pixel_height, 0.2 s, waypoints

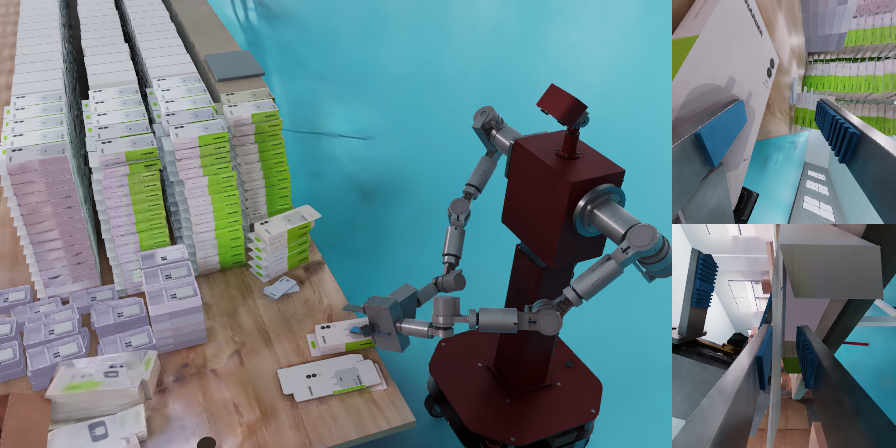R 103 1310 1379, -72 0 -69, 0 100 0, 21. L 45 1265 1381, -75 36 56, -29 -93 22, 63. Base. Head 0 54. Camera 1339, 0 56 83, 100 0 0

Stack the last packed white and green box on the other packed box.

R372331029500500500498 L352319074500500500501 B500500500
